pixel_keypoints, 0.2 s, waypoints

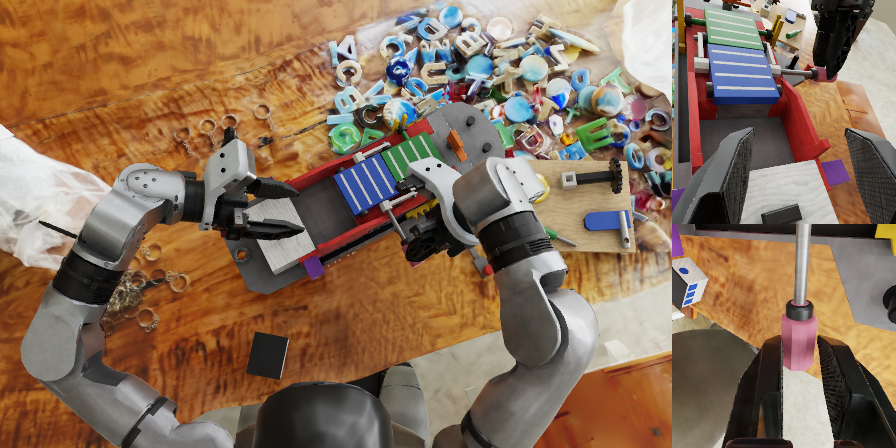R 103 37 750, -44 43 79, 76 -28 58, 18. L -51 -17 707, 92 9 37, 15 82 -56, 49. Camera 846, 0 -23 -97

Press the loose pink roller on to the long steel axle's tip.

R639480500575547507585539493 L326482489432524506424457498
